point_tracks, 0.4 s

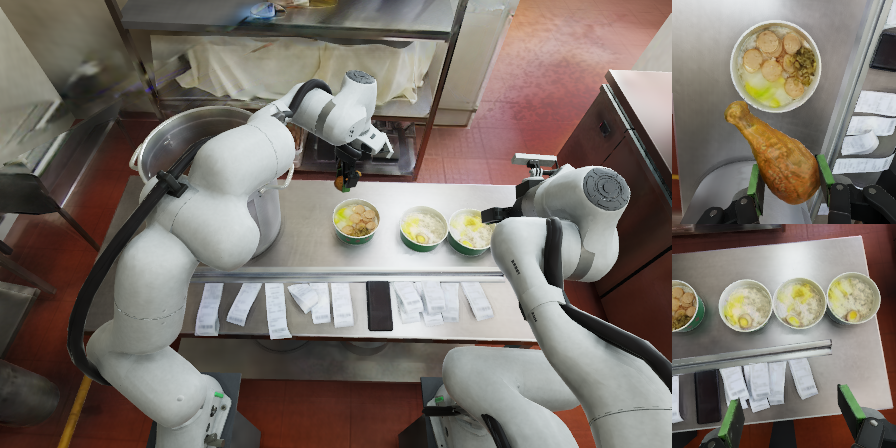R 396 -10 908, 0 13 99, 100 -1 0, 87. L 21 -122 1144, -11 61 79, 29 77 -56, 52. Camera 1129, 2 -57 -82
0: (531.2, 211.9, 0.789)
1: (482.8, 220.2, 0.908)
2: (528.8, 219.6, 0.908)
10: (348.4, 151.5, 1.049)
11: (346.8, 191.4, 1.123)
12: (339.5, 173.8, 1.164)

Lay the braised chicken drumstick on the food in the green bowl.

10: (354.2, 168.4, 1.099)
11: (348.9, 200.0, 1.185)
12: (347.8, 192.0, 1.204)
